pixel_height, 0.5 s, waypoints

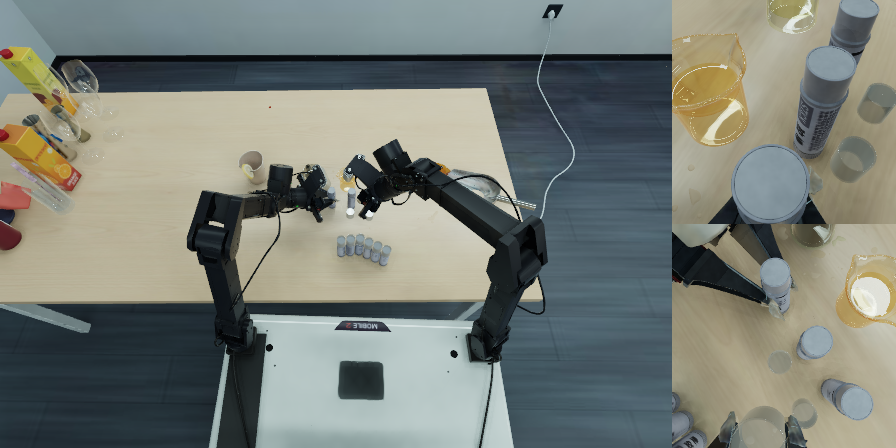R 61 814 509, -47 84 28, 53 2 85, 25. L -27 907 567, 81 50 32, 38 -2 -92, 23. Camera 957, -1 88 47, 100 1 0

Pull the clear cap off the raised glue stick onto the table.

R368199136502530501475 L324194079499499503520
